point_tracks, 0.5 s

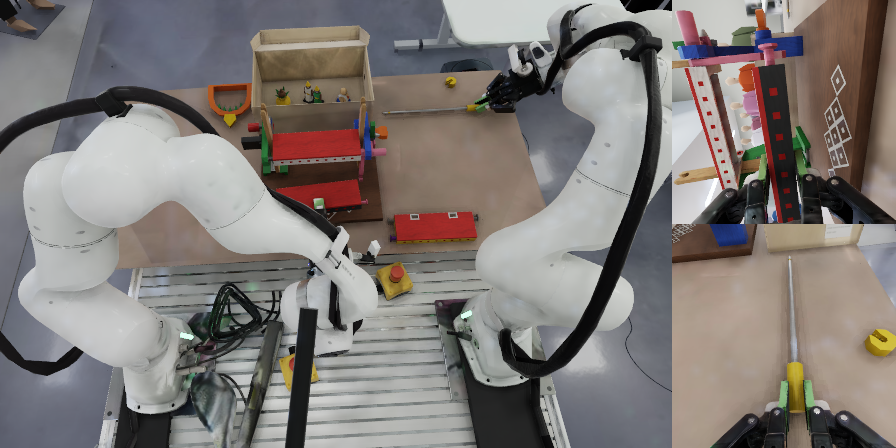R 424 -348 1176, -76 31 56, -6 -90 43, 18. L -39 -39 959, -11 -85 51, 2 51 86, 26. Camera 939, -1 -43 -90
0: (522.3, 84.7, 1.108)
1: (481.8, 110.6, 1.168)
2: (479.1, 100.6, 1.184)
10: (324.5, 252.0, 0.897)
11: (320.1, 212.8, 0.978)
12: (319.0, 202.3, 0.939)

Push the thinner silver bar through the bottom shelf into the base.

0: (552.9, 72.5, 1.047)
1: (507.7, 98.0, 1.110)
2: (506.0, 92.5, 1.119)
10: (324.6, 252.1, 0.897)
11: (319.9, 210.0, 0.967)
12: (319.4, 205.4, 0.950)
